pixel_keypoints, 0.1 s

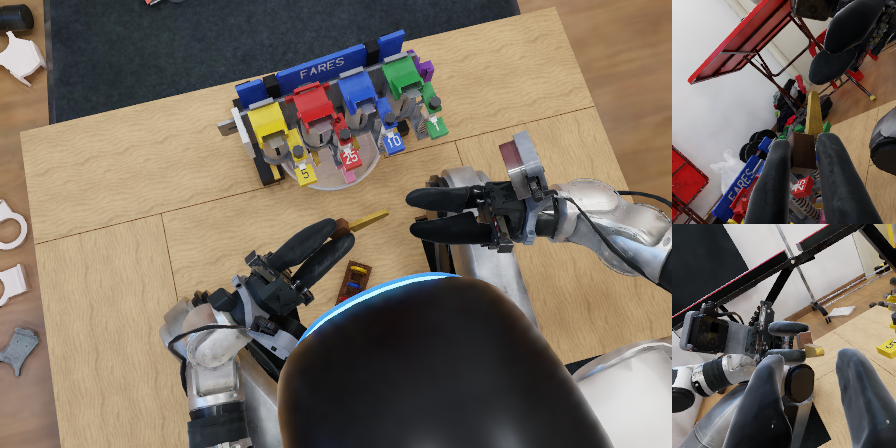R 85 -8 519, -100 1 -2, -2 -76 65, 29. L -3 12 536, 76 -65 -6, 56 60 56, 16. Camera 942, 0 -22 -97

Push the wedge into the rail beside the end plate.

R700486500587512503581464497 L418627490510526470498509486
